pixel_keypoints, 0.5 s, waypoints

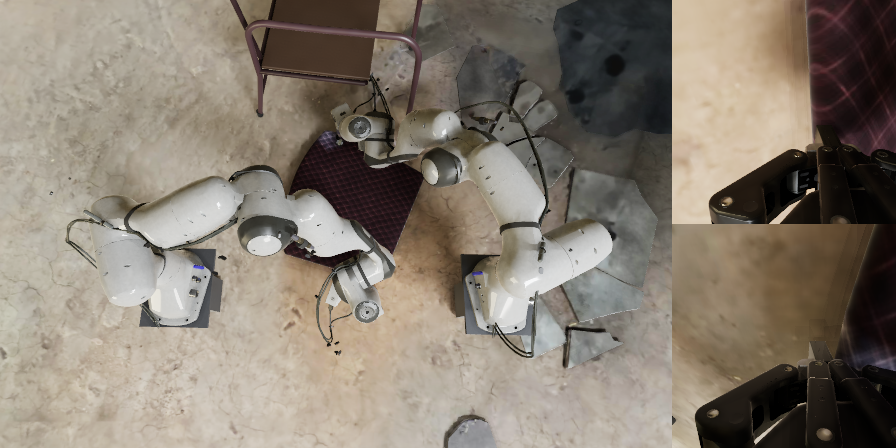R 14 -373 1603, -19 -20 96, -31 94 14, 0. L 87 189 1430, 1 -14 99, 35 -93 -14, 0. Camera 1222, -1 -28 -96

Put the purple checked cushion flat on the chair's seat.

R519360502513360503512367502 L507607502512572493506594505
